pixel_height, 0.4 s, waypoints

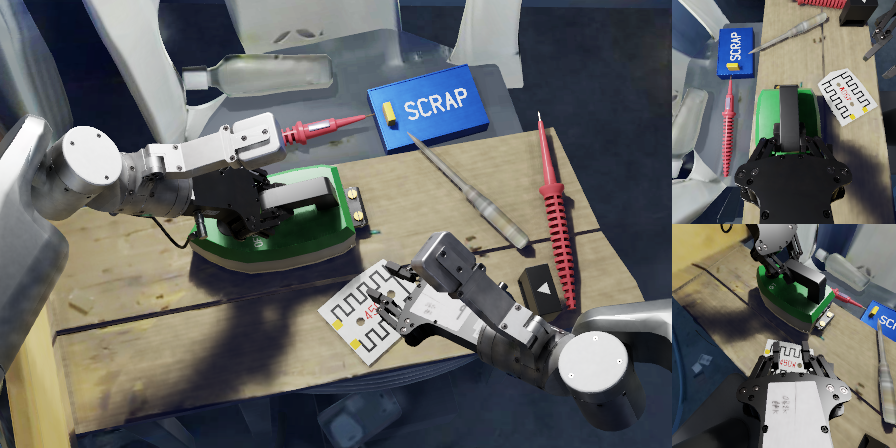R 57 951 261, -69 53 49, 58 1 81, 28. L -65 964 359, 68 71 17, 25 -1 -97, 22. Camera 1119, 0 95 33, 100 0 0

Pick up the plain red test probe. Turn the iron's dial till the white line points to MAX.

R390285168500500500501 L276205151500500500478
